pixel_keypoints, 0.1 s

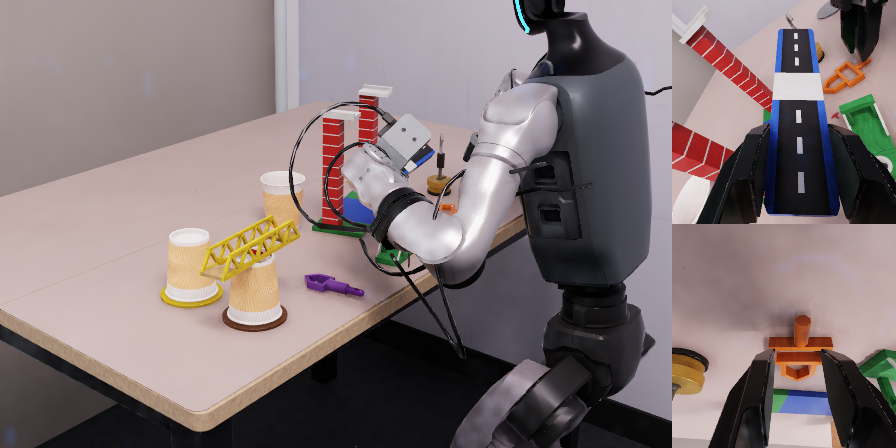R 210 -44 1554, -37 83 41, -19 36 -91, 29. L 82 -79 1398, 25 -7 96, 72 68 -14, 36. Camera 564, 1 -93 -37

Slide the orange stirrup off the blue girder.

R662345493631436494629451490 L554395476562377482540346469
